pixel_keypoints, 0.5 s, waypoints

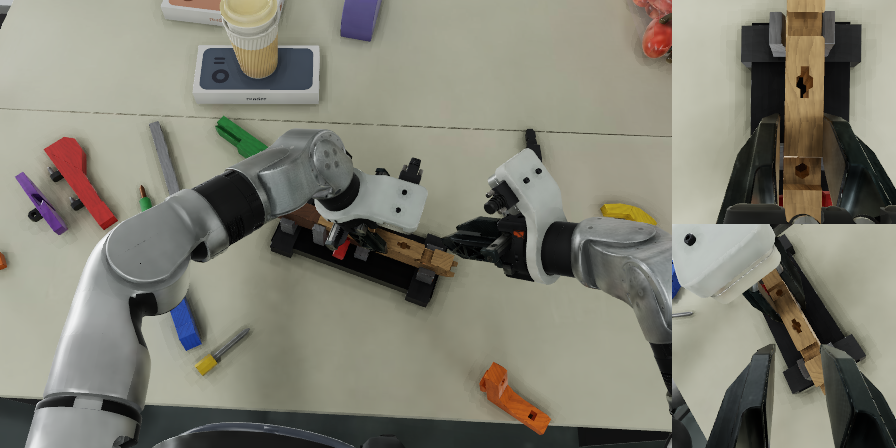R 128 12 594, -67 -10 73, 69 -45 57, 22. L 62 20 678, 51 49 71, -36 87 -34, 20. Camera 683, 0 -41 -91

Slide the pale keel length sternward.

R731539500608533498633503502 L494462495541559496548527492
